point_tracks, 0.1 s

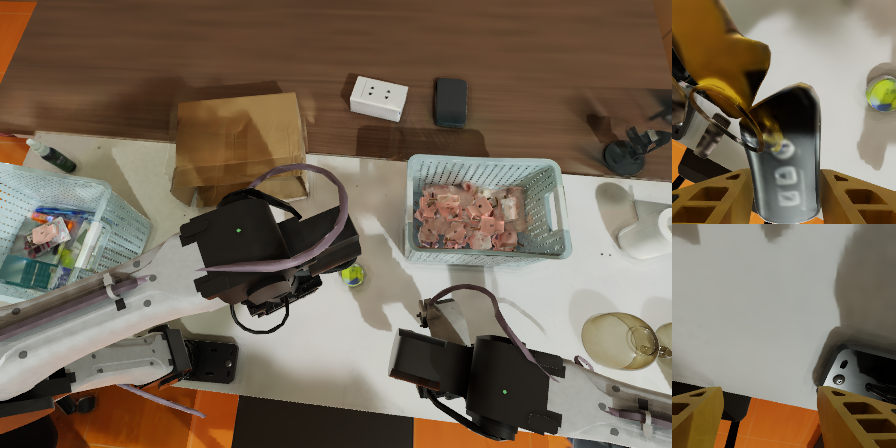R 171 229 571, 5 32 95, 98 -19 1, 49. L -79 95 537, -4 29 96, 89 -42 16, 32. Camera 719, -4 -32 -95
0: (465.2, 372.8, 0.458)
1: (422.1, 371.9, 0.571)
2: (464.5, 363.3, 0.572)
10: (272.7, 275.2, 0.422)
11: (298.9, 279.5, 0.541)
12: (267.1, 295.1, 0.533)

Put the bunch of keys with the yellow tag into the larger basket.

0: (465.1, 372.8, 0.458)
1: (421.8, 372.0, 0.571)
2: (464.6, 363.3, 0.572)
10: (230.0, 266.2, 0.400)
11: (261.3, 276.6, 0.517)
12: (248.2, 281.9, 0.515)
